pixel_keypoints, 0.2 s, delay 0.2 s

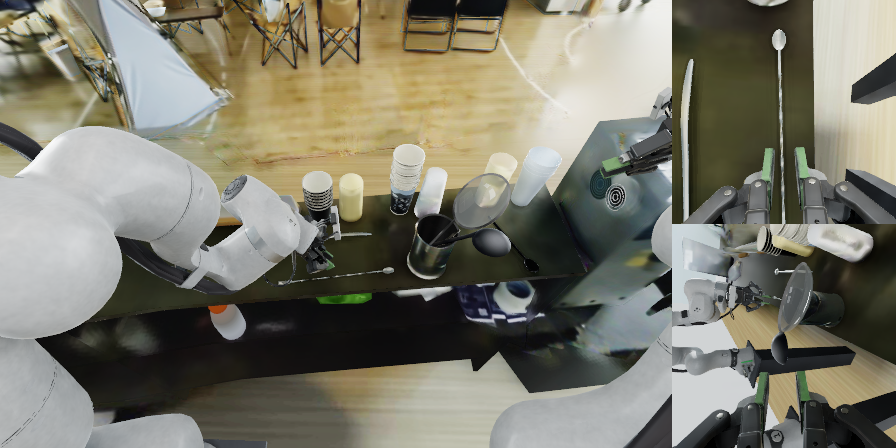R 564 -115 715, -87 31 39, 48 30 82, 28. L -21 96 900, 50 48 72, 13 79 -60, 23. Camera 868, -2 -61 -79

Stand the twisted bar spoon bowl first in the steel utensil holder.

R844382500774408496770425503 L462528522490566520489549515
